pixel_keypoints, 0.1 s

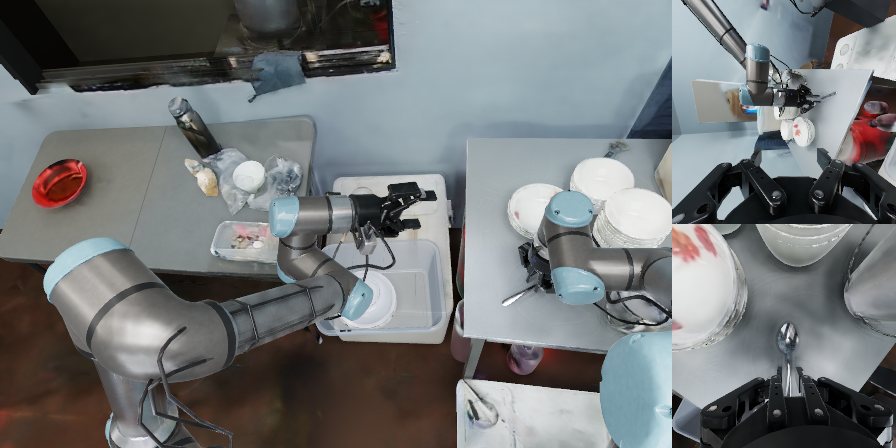R 467 137 1081, 16 54 83, 45 71 -55, 25. L 189 -29 953, 96 -5 28, -20 60 78, 88. Camera 1072, -16 -54 -83

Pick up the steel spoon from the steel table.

R709553505692578504705600504 L537483500
